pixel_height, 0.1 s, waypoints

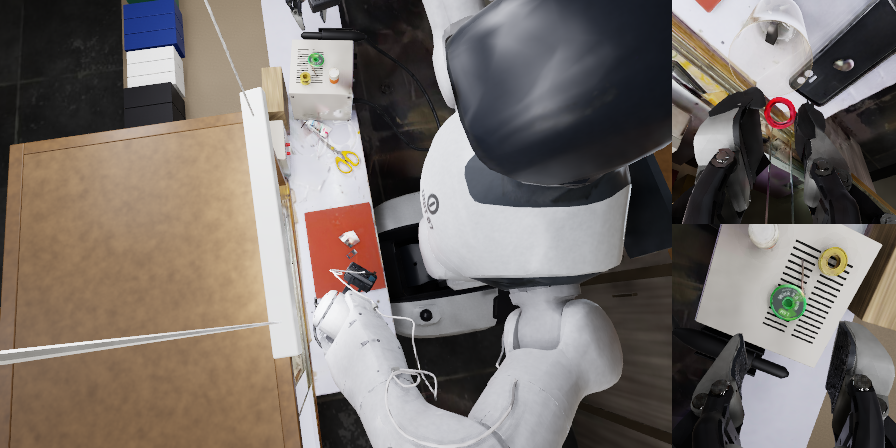R -62 796 737, 15 92 -36, -92 0 -38, 57. L 16 911 -11, 0 100 0, 87 0 -50, 18. Camera 1094, 0 97 24, 100 0 0

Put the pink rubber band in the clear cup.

R312023298500501499499 L342320163500500500482
